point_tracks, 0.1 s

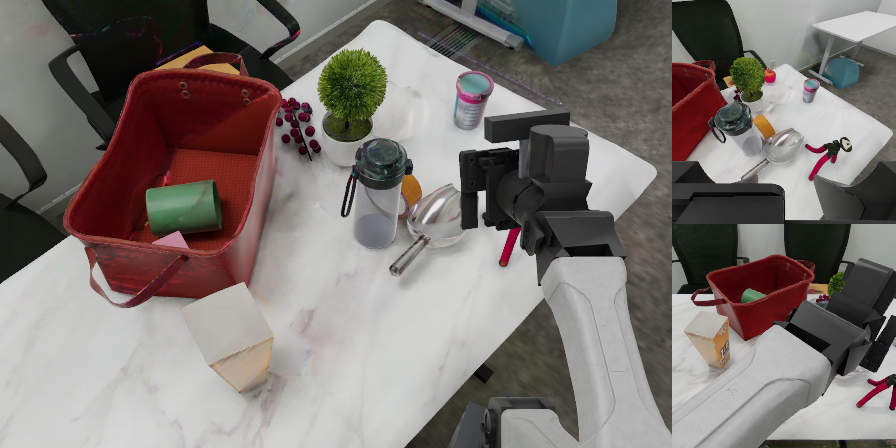R 211 -30 860, -14 -35 93, 99 -13 10, 74. Camera 912, 0 -59 -81
0: (528.1, 234.5, 0.749)
1: (457.5, 206.6, 0.855)
2: (523.7, 197.7, 0.864)

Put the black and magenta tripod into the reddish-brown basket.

0: (542.3, 238.7, 0.766)
1: (475.5, 209.1, 0.875)
2: (541.5, 204.0, 0.881)
